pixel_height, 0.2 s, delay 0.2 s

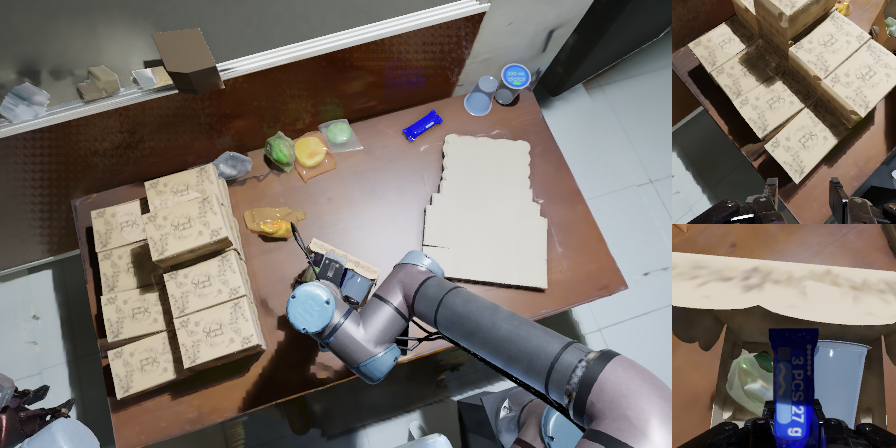R -14 1064 173, 8 97 23, 94 0 -35, 31. L -453 842 -36, 13 96 27, 91 0 -42, 45. Camera 1146, 0 95 30, 100 0 0

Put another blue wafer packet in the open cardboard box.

R329294073500500500501 L054401304500500500501
